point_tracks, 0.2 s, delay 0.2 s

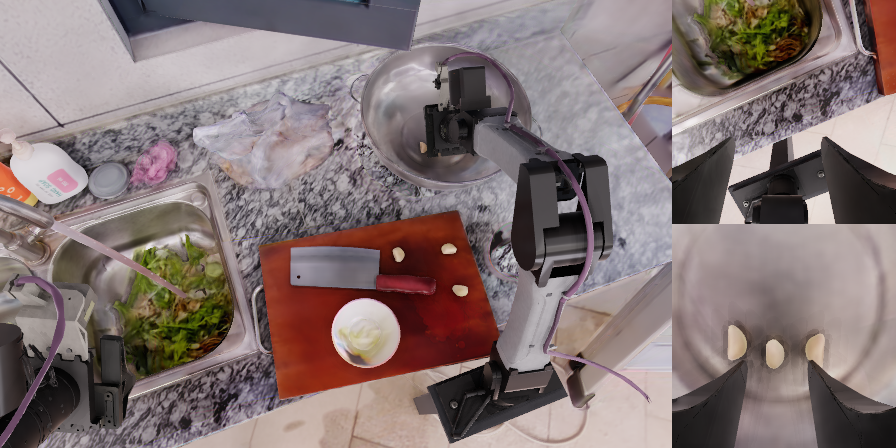R 221 -164 974, -7 -18 98, 99 -12 5, 45. L -285 185 559, 4 -21 98, 100 7 -2, 64. Camera 859, 0 -39 -92
0: (459.5, 148.0, 0.856)
1: (425.5, 148.4, 0.972)
2: (455.6, 145.0, 0.976)
10: (34.5, 443.0, 0.442)
11: (135.8, 379.3, 0.558)
12: (67.6, 373.6, 0.560)

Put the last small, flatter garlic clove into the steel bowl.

0: (482.0, 141.8, 0.749)
1: (440.5, 143.7, 0.865)
2: (474.2, 140.0, 0.868)
10: (34.4, 443.1, 0.442)
11: (135.8, 379.5, 0.558)
12: (67.6, 373.7, 0.561)
